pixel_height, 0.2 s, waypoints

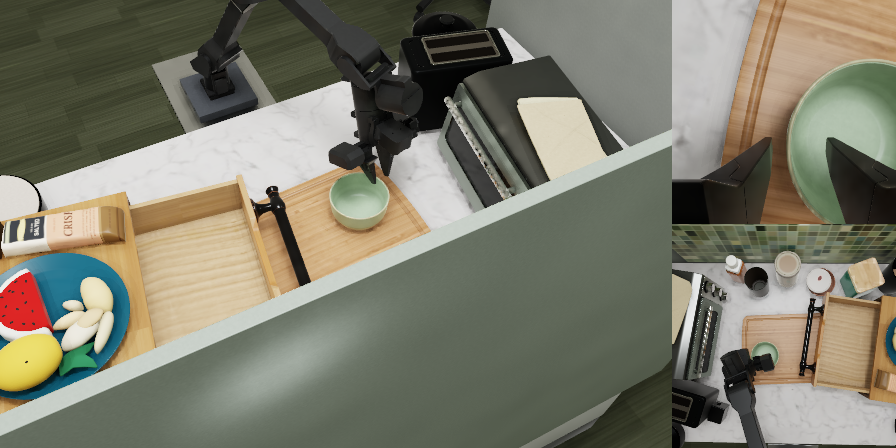R 82 997 861, 15 93 -34, -74 -12 -66, 31. Camera 1086, 0 80 60, 100 0 0

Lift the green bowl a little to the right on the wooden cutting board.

R379177082500500500501
